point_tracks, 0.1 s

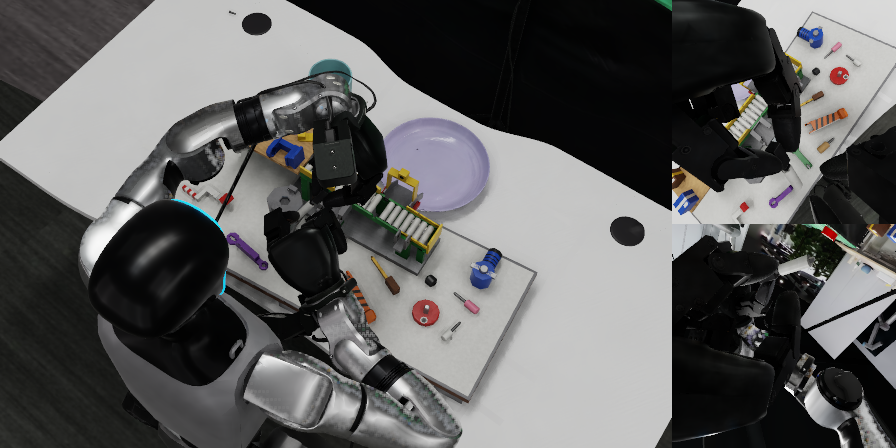R -45 -1 1288, 7 -53 84, -77 -56 -29, 20, tips -9 71 130, -7 99 128, -48 45 62. L -20 -41 1301, -62 55 56, -77 -56 -31, 10, tips 6 -81 128, 9 -93 127, -40 -46 63. Camera 1383, 0 -50 -86
0: (293.8, 273.6, 1.187)
1: (314.2, 231.2, 1.294)
2: (291.7, 214.9, 1.282)
3: (-0.009, 0.071, 0.130)
4: (-0.007, 0.099, 0.128)
5: (-0.048, 0.045, 0.062)
10: (377.4, 142.4, 1.234)
11: (313.0, 188.1, 1.296)
12: (330.0, 200.6, 1.305)
13: (0.006, -0.081, 0.128)
14: (0.009, -0.093, 0.127)
15: (-0.040, -0.046, 0.063)

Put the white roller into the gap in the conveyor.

0: (314.2, 275.9, 1.169)
1: (333.4, 236.0, 1.279)
2: (307.9, 216.5, 1.265)
10: (377.4, 142.5, 1.234)
11: (315.9, 190.4, 1.298)
12: (327.1, 198.6, 1.304)
14: (0.008, -0.094, 0.127)
